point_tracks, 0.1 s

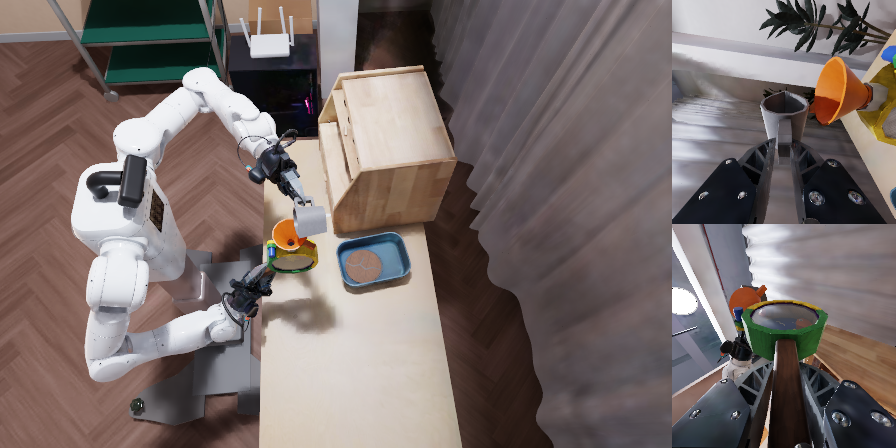R -198 126 1263, 63 -71 -32, 67 28 69, 24. L -82 -61 1071, 54 77 -35, -14 49 86, 14. Camera 1431, 1 -46 -89
0: (245.7, 293.8, 1.301)
1: (262.7, 265.3, 1.248)
2: (274.4, 268.5, 1.278)
10: (279.2, 165.0, 1.113)
11: (302.6, 203.2, 1.086)
12: (303.6, 195.9, 1.057)

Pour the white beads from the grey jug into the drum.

0: (245.7, 293.7, 1.302)
1: (265.9, 266.2, 1.256)
2: (271.2, 267.6, 1.270)
10: (278.3, 166.9, 1.119)
11: (302.0, 202.8, 1.083)
12: (302.0, 198.5, 1.066)
